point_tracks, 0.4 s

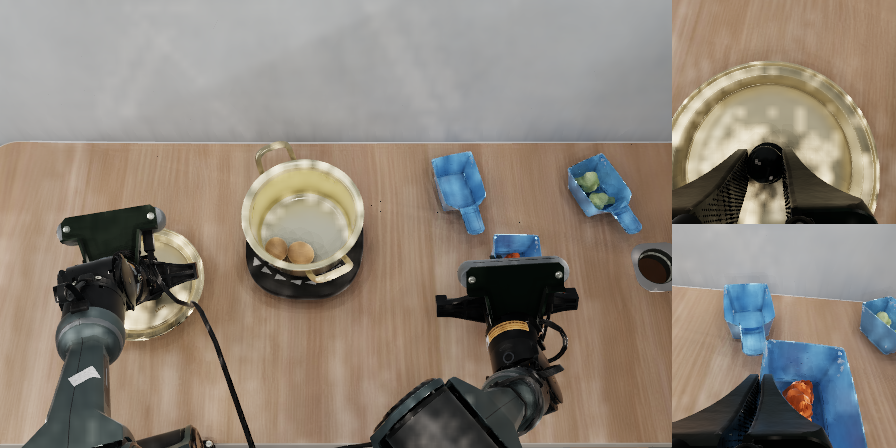R 206 54 961, 2 -57 82, 100 -6 -6, 1. L -257 67 966, -9 -2 100, 98 -16 8, 22. Camera 976, 0 -44 -90
0: (513.2, 329.8, 0.862)
1: (488.2, 266.5, 0.962)
2: (505.0, 265.6, 0.960)
10: (118.7, 285.6, 0.847)
11: (153.6, 273.0, 0.968)
12: (121.0, 278.5, 0.965)

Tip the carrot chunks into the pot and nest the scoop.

0: (470.5, 305.8, 0.864)
1: (444.9, 239.6, 0.957)
2: (460.1, 240.6, 0.960)
10: (118.6, 285.5, 0.847)
11: (145.0, 274.4, 0.967)
12: (129.5, 277.0, 0.965)
